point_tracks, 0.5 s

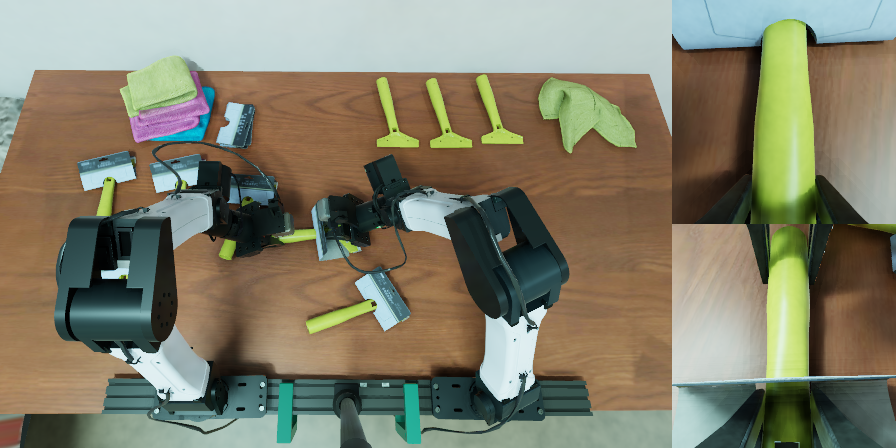R -24 16 814, -82 29 49, -12 -93 35, 23. L -125 28 813, 59 21 78, 11 94 -34, 27. Camera 794, 1 -34 -94
0: (373.1, 214.7, 0.755)
1: (325.7, 240.9, 0.807)
2: (323.5, 222.2, 0.822)
10: (233.0, 225.6, 0.720)
11: (278.5, 247.6, 0.805)
12: (277.2, 226.8, 0.821)

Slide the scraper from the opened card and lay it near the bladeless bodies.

0: (371.1, 216.6, 0.755)
1: (324.1, 237.8, 0.814)
2: (323.2, 229.1, 0.821)
10: (222.0, 222.6, 0.653)
11: (275.5, 241.6, 0.742)
12: (264.5, 214.1, 0.764)
